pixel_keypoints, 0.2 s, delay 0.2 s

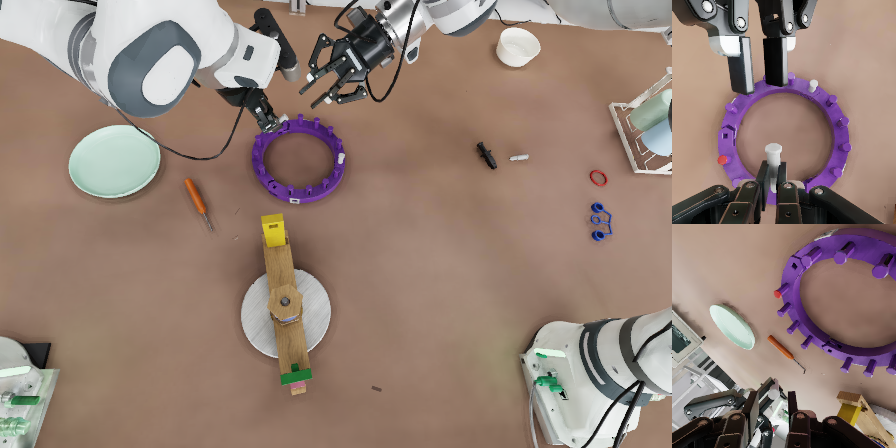R -49 -244 660, -78 54 31, 62 66 42, 29. L -119 -194 664, 24 22 95, 45 84 -31, 10. Camera 706, 10 -39 -92

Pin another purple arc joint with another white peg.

R527239485468292487483320484 L410285503443348504438337499
